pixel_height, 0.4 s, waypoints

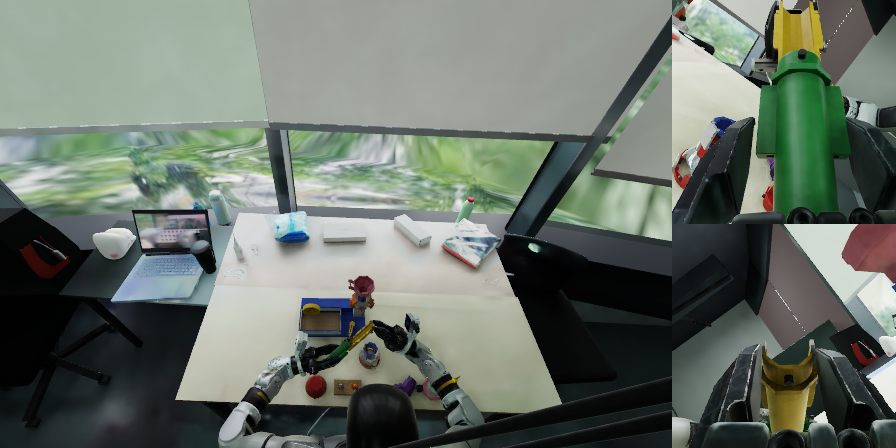R 109 801 382, -82 -50 26, -8 56 82, 29. L 8 862 333, 96 -17 20, 7 -55 -83, 49. Camera 1016, 0 71 70, 100 0 0

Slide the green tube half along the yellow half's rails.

R374327215500500500471 L339352159500500499457
